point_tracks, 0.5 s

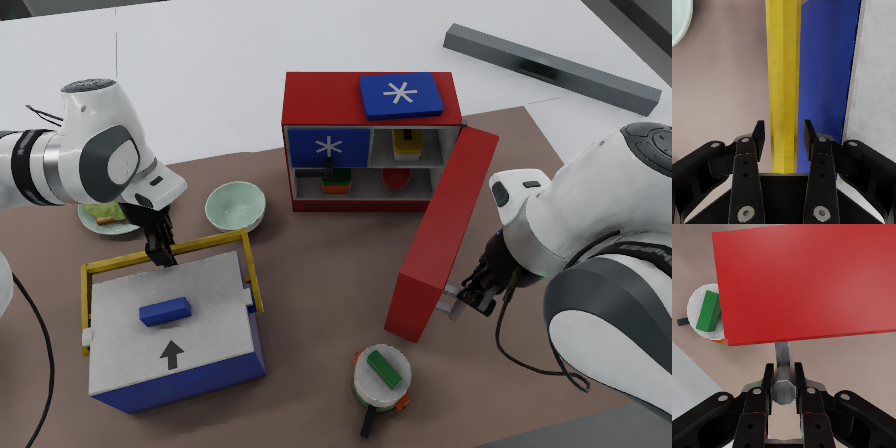R 196 99 636, -20 47 86, 51 -70 50, 20. L -312 64 814, 7 73 68, 26 64 -72, 41. Camera 834, 0 -55 -83
0: (513.9, 258.7, 0.533)
1: (463.9, 301.5, 0.626)
2: (473.5, 280.4, 0.646)
10: (148.2, 209.9, 0.733)
11: (170.8, 269.4, 0.792)
12: (171.3, 246.9, 0.836)

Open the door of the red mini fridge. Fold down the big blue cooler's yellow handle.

0: (584.3, 254.6, 0.536)
1: (527.3, 294.9, 0.633)
2: (528.2, 283.1, 0.643)
10: (146.5, 208.1, 0.731)
11: (169.4, 268.0, 0.790)
12: (169.8, 244.9, 0.835)
